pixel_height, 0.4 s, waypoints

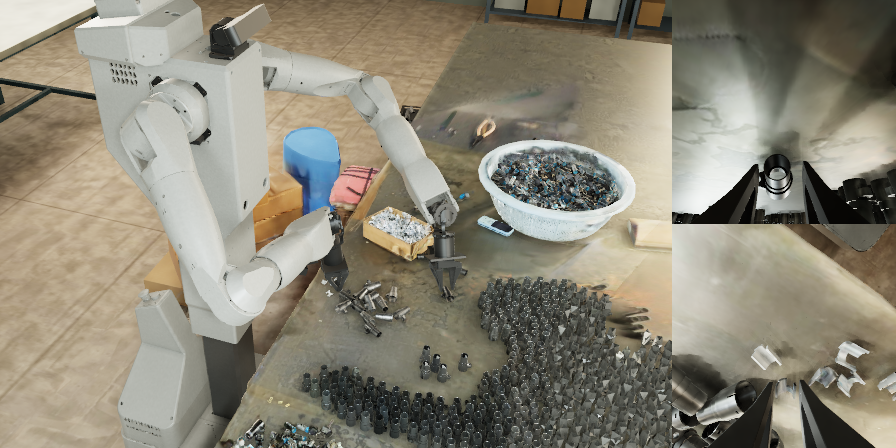R 4 1290 1577, 13 99 -3, -18 5 98, 19. L 311 1288 1569, 8 90 -42, 98 0 19, 32. Camera 1310, 0 56 83, 100 0 0

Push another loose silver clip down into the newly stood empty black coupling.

R337287015500500501494 L447288019500500500495
